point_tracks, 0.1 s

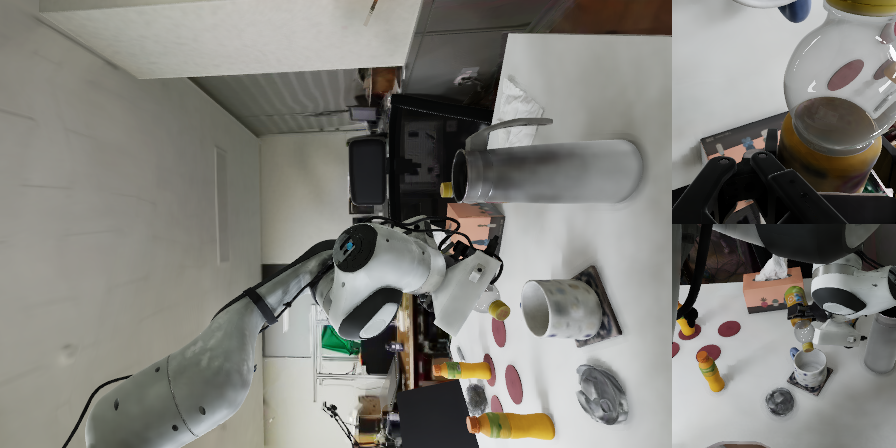R 265 120 663, 71 25 66, -46 87 17, 64. Camera 386, -100 2 7
0: (436.5, 274.4, 0.584)
1: (477.9, 265.5, 0.655)
2: (456.0, 300.2, 0.670)

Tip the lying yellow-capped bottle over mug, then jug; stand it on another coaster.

0: (438.0, 272.9, 0.582)
1: (473.3, 271.9, 0.659)
2: (462.0, 289.9, 0.666)
